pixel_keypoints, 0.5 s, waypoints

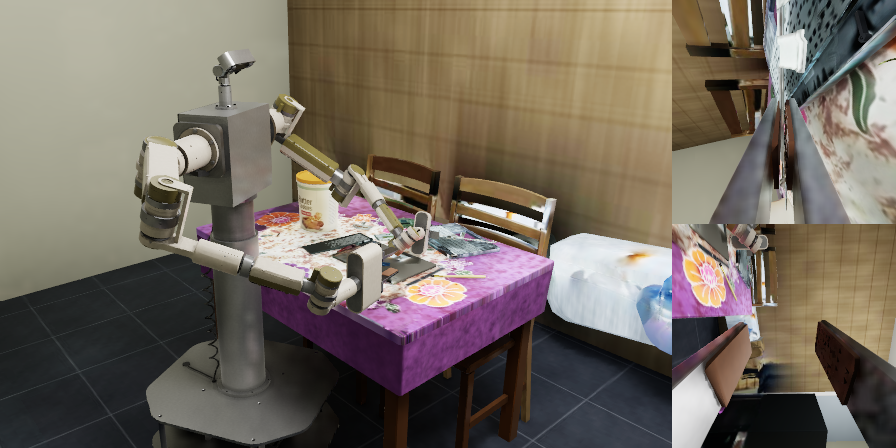R 143 94 1518, 60 -27 75, 0 -94 -34, 50. L 338 35 2237, 28 1 96, -14 99 3, 2. Camera 863, 0 -94 -34

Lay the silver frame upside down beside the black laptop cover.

R529579500555572499556538501 L595496491598506491599501492
